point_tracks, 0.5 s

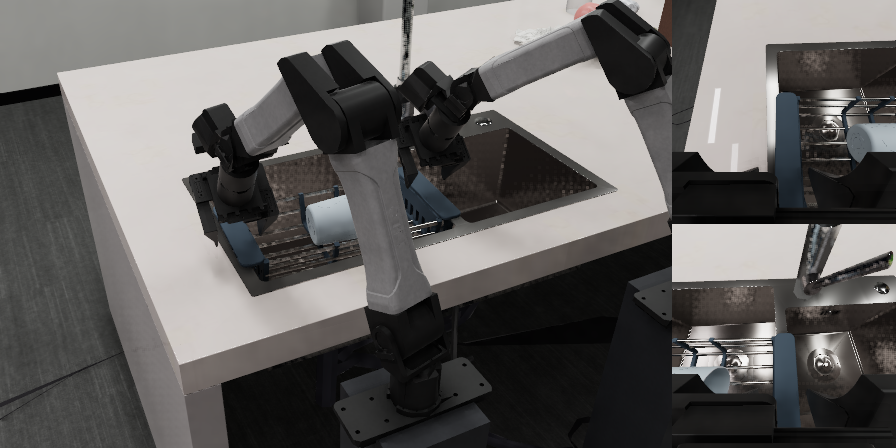R 170 -84 1366, -19 32 93, 94 -22 27, 73. L -164 20 1231, -19 38 90, 93 -22 29, 73. Camera 723, 0 -83 -55
0: (448.4, 152.6, 1.255)
1: (404.2, 184.2, 1.353)
2: (449.0, 174.0, 1.378)
10: (244.2, 207.4, 1.122)
11: (265.2, 229.6, 1.244)
12: (211.4, 242.4, 1.217)

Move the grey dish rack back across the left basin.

0: (445.6, 158.7, 1.272)
1: (400.5, 190.6, 1.367)
2: (444.0, 180.4, 1.396)
10: (242.6, 205.2, 1.139)
11: (261.0, 225.0, 1.263)
12: (208.2, 237.6, 1.234)
